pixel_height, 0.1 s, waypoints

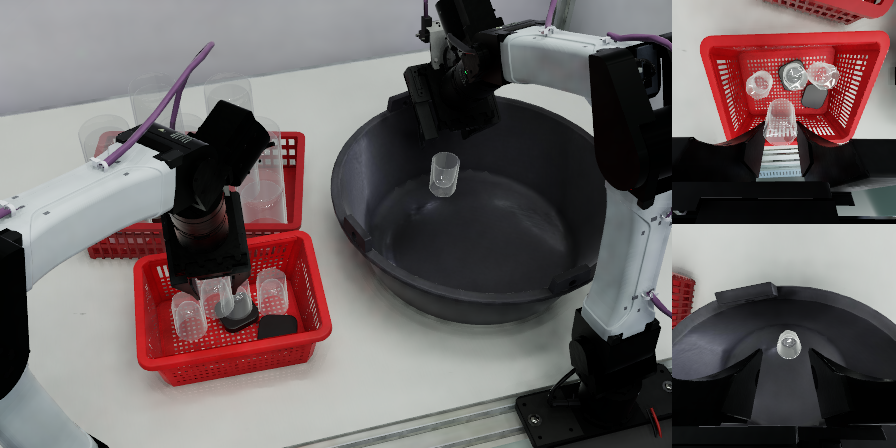R 153 776 919, -22 80 56, 94 2 34, 63. L -144 762 629, -6 92 38, 98 -2 20, 40. Camera 885, 0 72 69, 100 0 0

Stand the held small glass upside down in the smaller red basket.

R446146094494501496499 L209292117496498502460
